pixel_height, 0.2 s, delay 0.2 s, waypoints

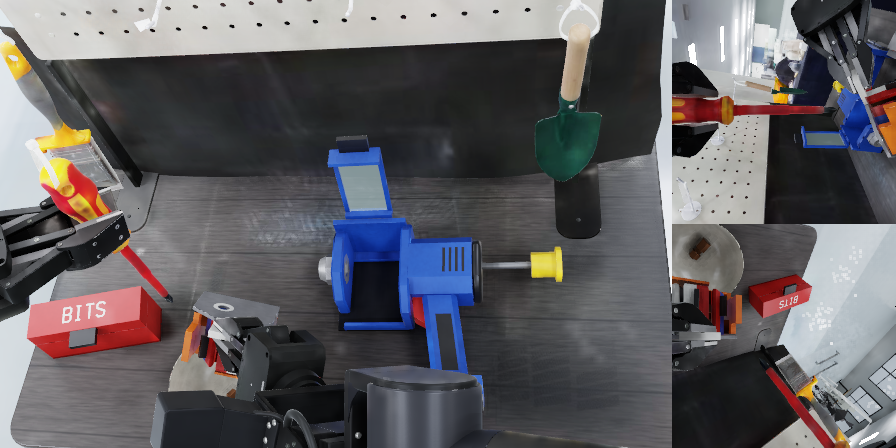R -233 677 305, -61 42 68, 32 -65 69, 7. L -291 509 340, 85 24 47, -51 15 85, 24. Camera 856, -16 84 52, 98 19 0

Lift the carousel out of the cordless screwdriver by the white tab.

R236321187471516515493 L106211354499493501476
